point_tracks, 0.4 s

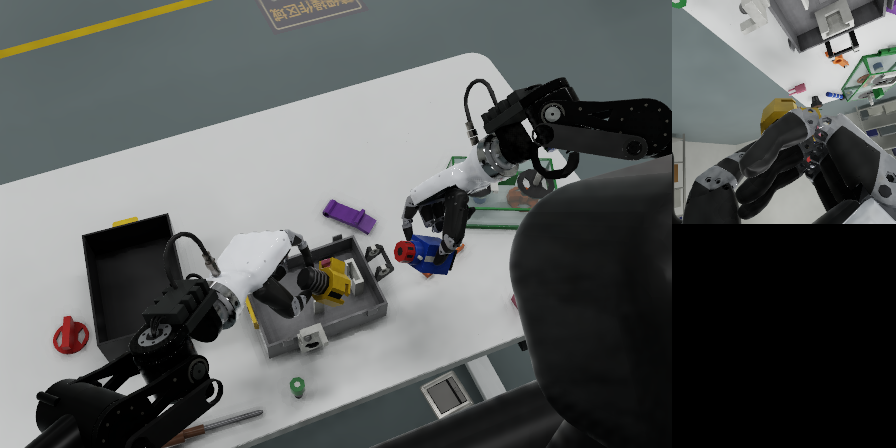R 121 40 905, -50 87 3, -55 -34 76, 40, tips -68 109 188, -75 172 205, -73 119 151, -92 124 140, -112 129 130. L -35 72 869, 79 28 54, 5 -91 40, 29, tips 49 113 185, 52 178 195, 53 126 143, 74 131 135, 94 134 126. Camera 968, 0 -56 -83
0: (470.5, 175.7, 0.901)
1: (440.5, 262.0, 0.882)
2: (411.5, 245.2, 0.928)
3: (-0.068, 0.109, 0.188)
4: (-0.075, 0.172, 0.205)
5: (-0.073, 0.119, 0.151)
6: (-0.092, 0.124, 0.140)
7: (-0.112, 0.129, 0.130)
10: (227.0, 255.9, 0.804)
11: (310.0, 261.8, 0.879)
12: (307.6, 297.7, 0.859)
13: (0.049, 0.113, 0.185)
14: (0.052, 0.178, 0.195)
15: (0.053, 0.126, 0.143)
16: (0.074, 0.131, 0.135)
17: (0.094, 0.134, 0.126)

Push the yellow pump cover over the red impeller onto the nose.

0: (470.0, 175.5, 0.900)
1: (429.8, 256.0, 0.896)
2: (420.1, 250.4, 0.911)
10: (248.6, 249.3, 0.803)
11: (335.5, 256.5, 0.863)
12: (336.2, 271.1, 0.855)
